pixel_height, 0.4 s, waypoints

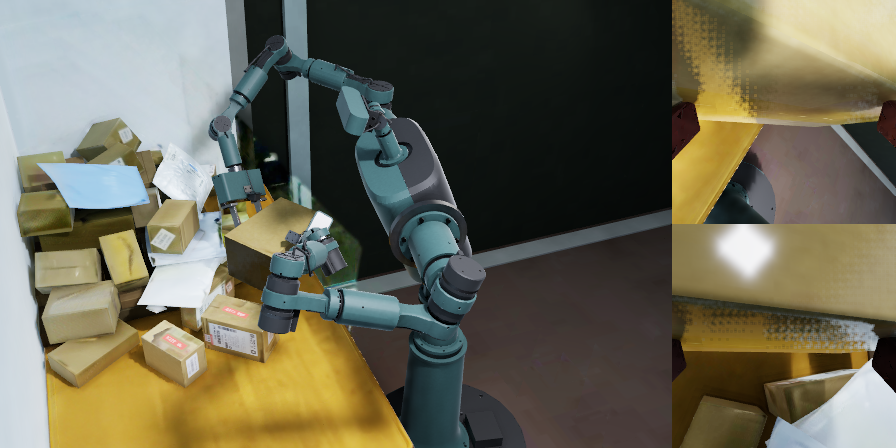R -228 1118 1634, 28 78 -57, -56 -35 -75, 86. L -81 1117 1524, -15 66 73, 47 -61 64, 86. Base. Head 0 72. Camera 1350, 0 56 83, 100 0 0

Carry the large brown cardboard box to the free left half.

R249227234500504500500 L301253235500505500500 B500500500 E500499
